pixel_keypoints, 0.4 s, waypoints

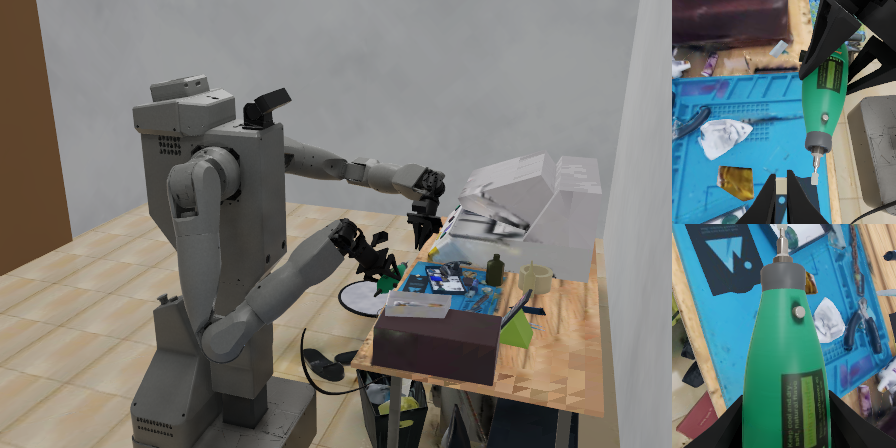R 160 159 1843, 66 62 41, 68 -27 -69, 48. L 245 66 1898, -27 89 -36, -92 -14 36, 7. Base. Head 0 57. Camera 882, 0 -94 -34

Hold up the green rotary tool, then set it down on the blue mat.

R532544499556583490563580506 L588481499576534498582535500 B500500500
